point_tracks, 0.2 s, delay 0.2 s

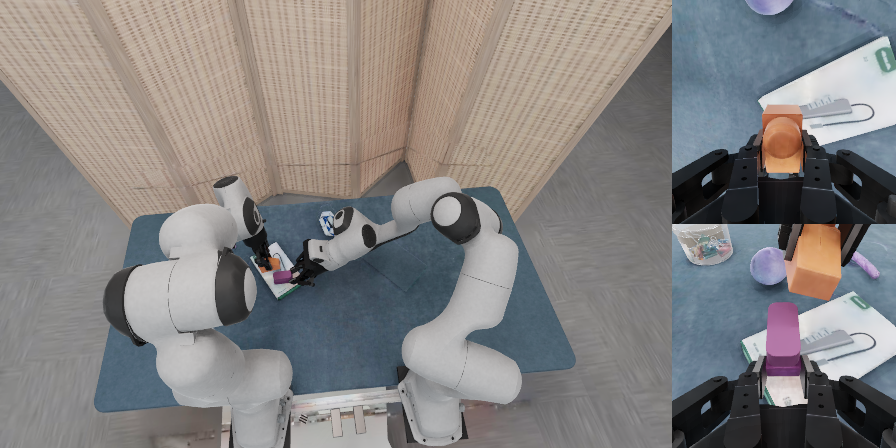R -143 175 1216, -74 43 52, -12 -84 53, 29. L -221 122 1164, 22 72 66, -11 -66 74, 28. Camera 1190, -1 -53 -85
0: (319.0, 262.2, 1.154)
1: (294.3, 282.2, 1.203)
2: (293.5, 269.0, 1.229)
10: (254.5, 236.0, 1.084)
11: (268.3, 256.3, 1.182)
12: (267.8, 267.2, 1.146)

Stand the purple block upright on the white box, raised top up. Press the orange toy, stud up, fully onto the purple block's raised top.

0: (318.9, 261.8, 1.160)
1: (293.7, 277.8, 1.215)
2: (293.4, 272.3, 1.226)
10: (256.0, 236.4, 1.090)
11: (269.5, 259.7, 1.176)
12: (269.3, 264.2, 1.161)
